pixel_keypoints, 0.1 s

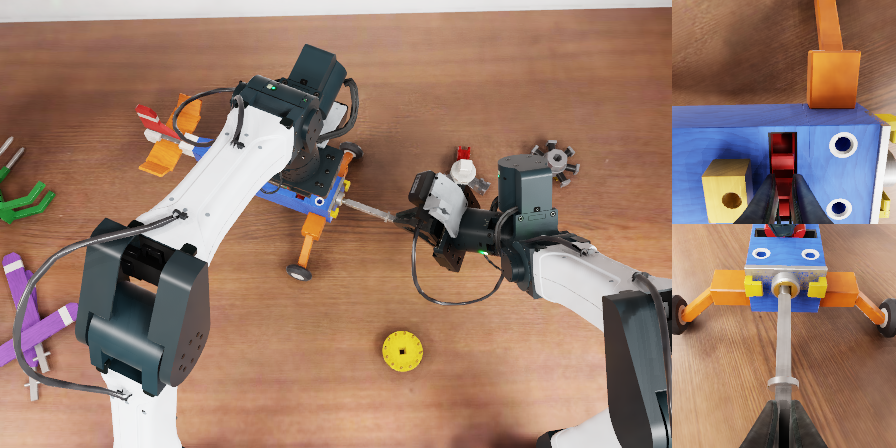R 95 -5 874, -80 -13 58, 37 -87 32, 7. L -44 -61 877, 5 22 98, 93 35 -13, 9. Camera 904, -1 -36 -93

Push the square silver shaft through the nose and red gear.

R645510501563503502567484500 L459394500475439501462432499
